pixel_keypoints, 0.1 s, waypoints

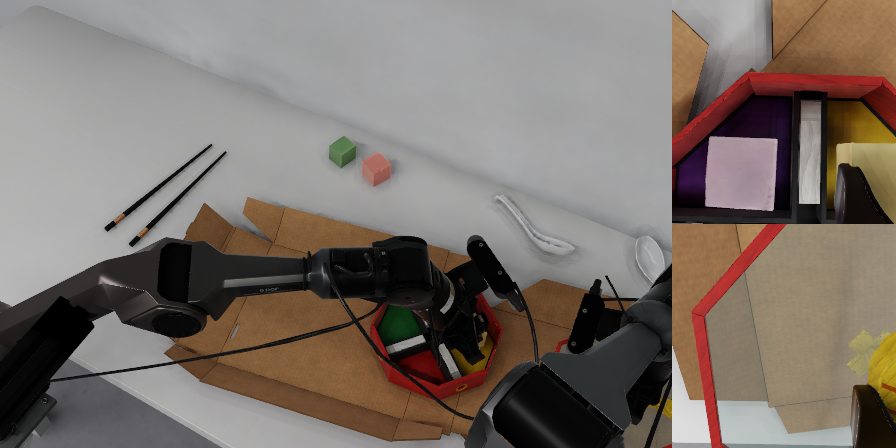R 349 198 939, 3 58 81, 42 -74 52, 24. L 176 139 1041, 45 40 80, 37 73 -57, 27. Camera 984, 0 -61 -79

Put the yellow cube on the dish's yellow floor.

R817676500785761504790730496 L600631519636691519621652516
